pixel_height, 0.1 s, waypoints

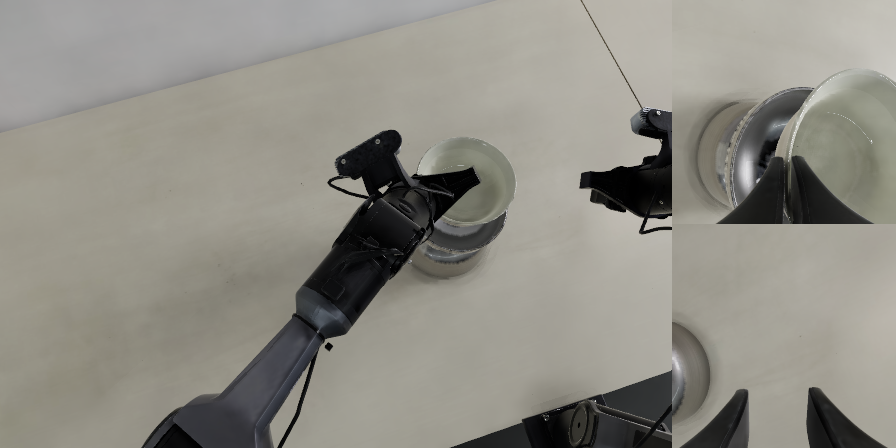R 366 723 297, -19 93 31, 97 23 -11, 29. L 109 689 286, 31 79 52, 83 -49 25, 4. Camera 884, 0 94 33, 100 0 0

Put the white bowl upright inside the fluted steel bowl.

R617199163499499499501 L423193193502500497496
